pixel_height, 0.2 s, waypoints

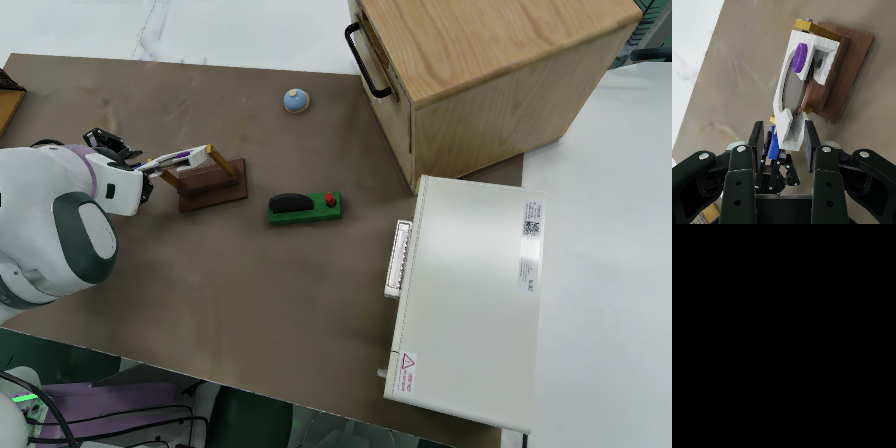R -464 554 340, -14 82 56, 38 57 -73, 36. L -568 663 394, 98 -2 17, -14 -66 74, 15. Camera 810, -17 93 34, 98 18 0

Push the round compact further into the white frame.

R155172237506517507501 L135170146499499503485
